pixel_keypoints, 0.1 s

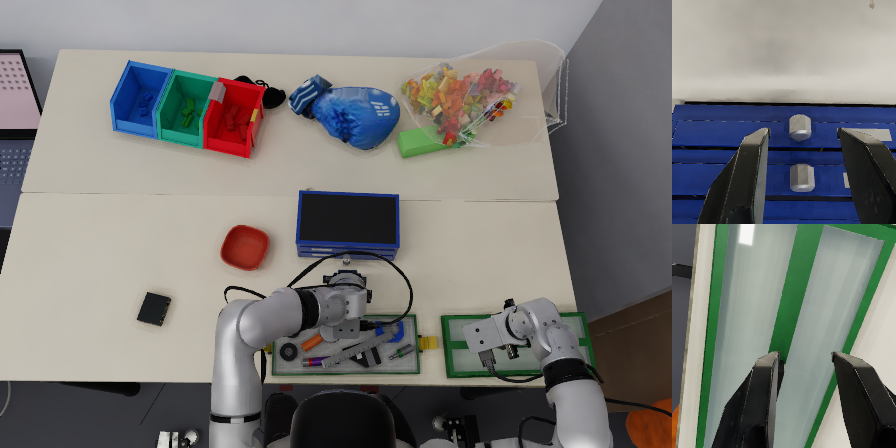R 290 203 929, -11 36 93, -26 -91 32, 26. L 21 106 985, 1 -12 99, -100 -3 1, 33. Camera 1018, 2 -37 -93

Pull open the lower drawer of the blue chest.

R668642491650680492637639493 L511596522499566518522567518
